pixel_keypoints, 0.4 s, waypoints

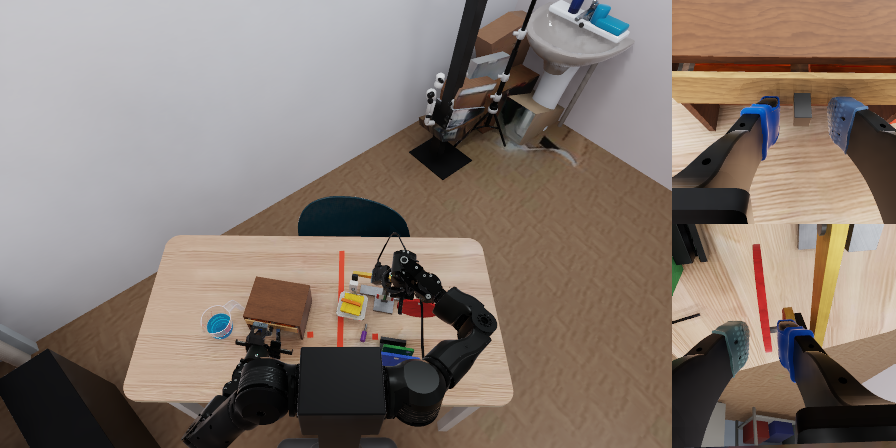R 195 188 1142, 23 47 85, 19 -88 43, 21. L -194 322 1228, 17 -41 90, 98 14 -12, 33. Camera 1279, -1 -57 -82

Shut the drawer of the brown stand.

R565577501569613499570588502 L423698503443657503429653502
